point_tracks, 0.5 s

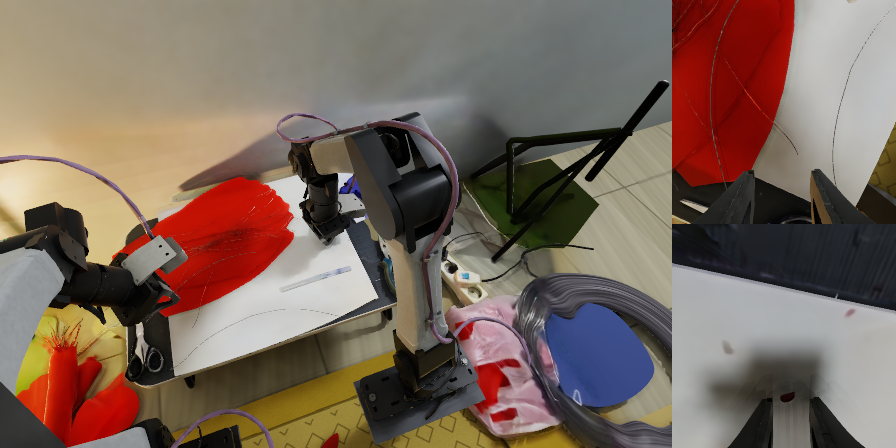R -25 30 817, 0 61 79, 55 66 -51, 18. L -288 119 620, 34 27 90, 71 55 -43, 28. Camera 693, 1 -61 -80
0: (323.6, 202.1, 0.722)
1: (320.3, 231.7, 0.827)
2: (329.5, 243.3, 0.807)
10: (102.0, 285.4, 0.512)
11: (174.1, 302.8, 0.610)
12: (159.6, 284.7, 0.631)

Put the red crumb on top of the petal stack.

0: (323.4, 203.4, 0.727)
1: (320.3, 232.9, 0.831)
2: (329.3, 244.2, 0.812)
10: (66.7, 291.7, 0.487)
11: (148.6, 306.1, 0.586)
12: (133.2, 287.8, 0.606)
